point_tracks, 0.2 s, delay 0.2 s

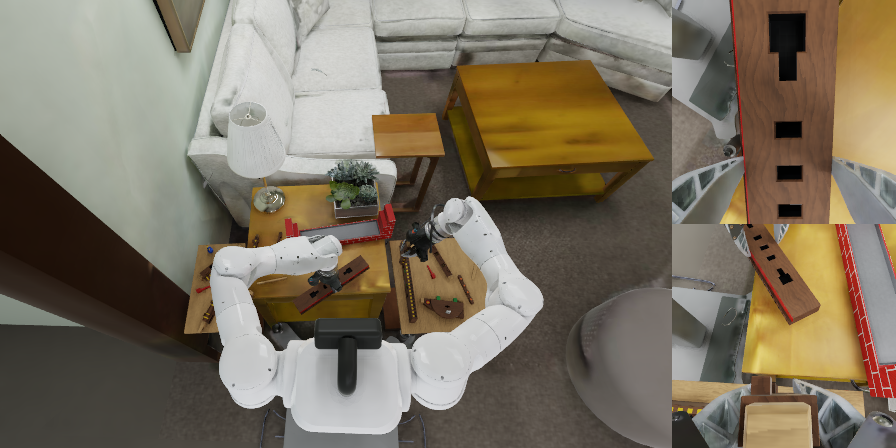R 256 103 1298, -48 47 74, -9 -87 49, 24. L -20 231 1393, 5 50 86, -57 -70 44, 58. Camera 1389, -1 -50 -87
0: (427.4, 237.6, 1.209)
1: (406.5, 257.4, 1.287)
2: (404.3, 246.6, 1.309)
10: (328.8, 270.8, 1.289)
11: (325.5, 275.1, 1.410)
12: (336.6, 290.2, 1.375)

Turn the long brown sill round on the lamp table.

0: (427.4, 237.7, 1.209)
1: (405.9, 254.4, 1.293)
2: (404.9, 249.5, 1.303)
10: (333.9, 265.8, 1.312)
11: (333.6, 273.5, 1.424)
12: (336.4, 281.7, 1.407)
